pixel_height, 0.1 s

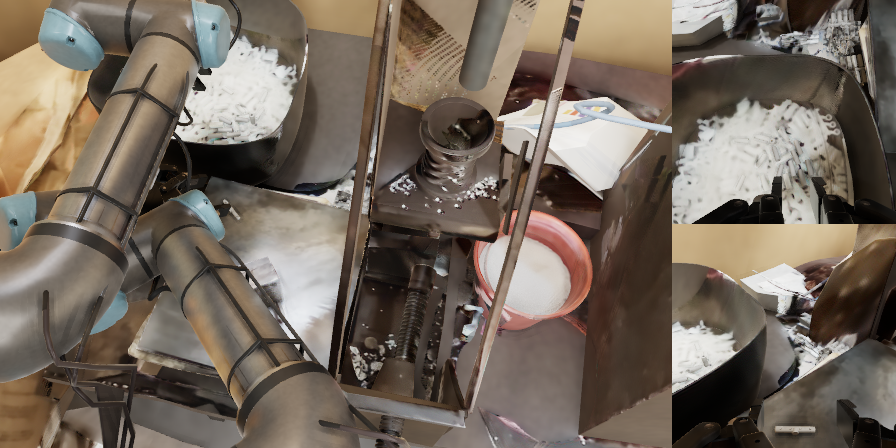R -193 879 503, 64 60 48, 61 -2 -79, 63. L -224 834 702, 27 96 6, -24 13 -96, 27. Camera 968, 0 89 46, 100 0 0

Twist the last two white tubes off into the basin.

R212195092500500500499 L200077135500500500499
